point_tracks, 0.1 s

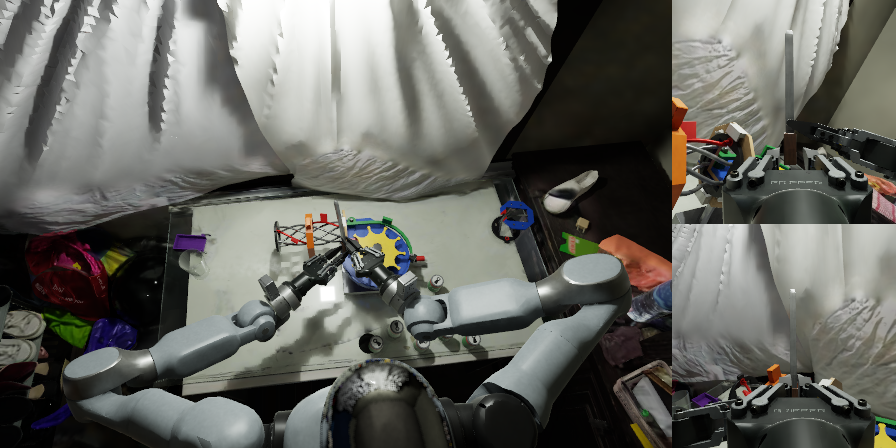R 25 41 1067, -61 -62 50, 79 -45 41, 8. L 22 70 1085, 75 -59 31, 58 36 -73, 28. Camera 1230, 0 -46 -89
0: (374.5, 269.4, 1.008)
1: (341.1, 241.7, 1.062)
2: (349.2, 236.9, 1.073)
10: (310.2, 277.3, 1.049)
11: (349.2, 253.4, 1.068)
12: (338.7, 246.2, 1.103)

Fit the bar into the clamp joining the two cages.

0: (374.5, 269.3, 1.008)
1: (342.3, 241.0, 1.063)
2: (348.1, 237.5, 1.072)
10: (310.9, 276.1, 1.049)
11: (349.8, 252.0, 1.069)
12: (339.2, 244.9, 1.104)
